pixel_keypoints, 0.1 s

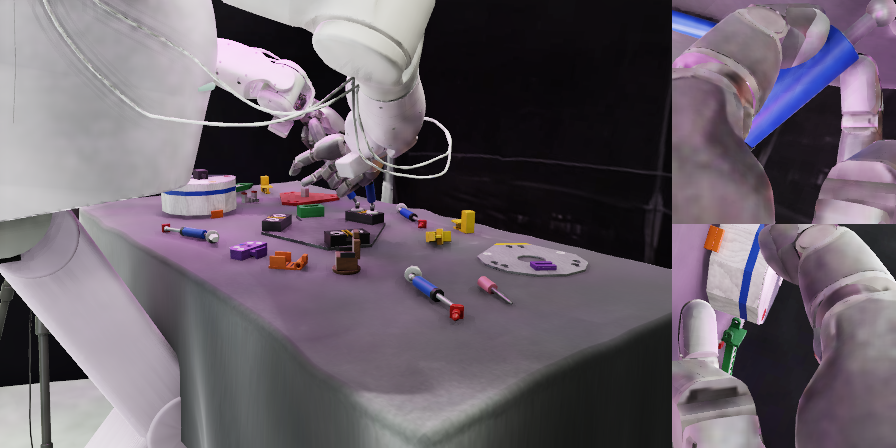R -63 -84 1073, -87 44 22, -39 -35 -85, 34, tips -52 -75 197, -49 -117 196, -27 -78 95, -8 -80 90, 11 -87 79. L 1 -125 1345, 15 99 2, 46 -9 88, 14, tips -46 84 190, -47 108 191, -30 81 94, -8 84 90, 10 90 79. Camera 267, 0 -98 -22

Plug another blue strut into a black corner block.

R523385500473441502458420498t500500500i500500500 L490333496500411486496410495t500500500i500501500
